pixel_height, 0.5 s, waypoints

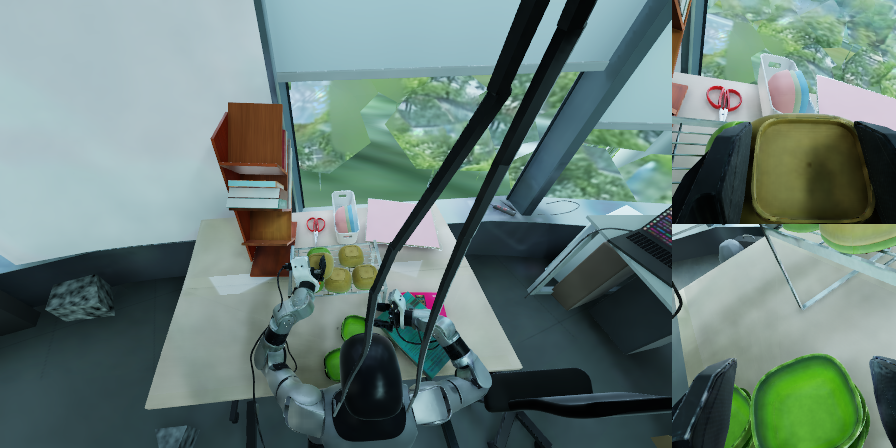R 99 857 390, -93 25 26, 35 37 86, 63. L -74 728 515, 15 13 98, 95 -30 -11, 48. Camera 1021, -1 74 67, 100 1 0

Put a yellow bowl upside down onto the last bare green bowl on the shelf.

R374316141494492479501 L308263260482485526456
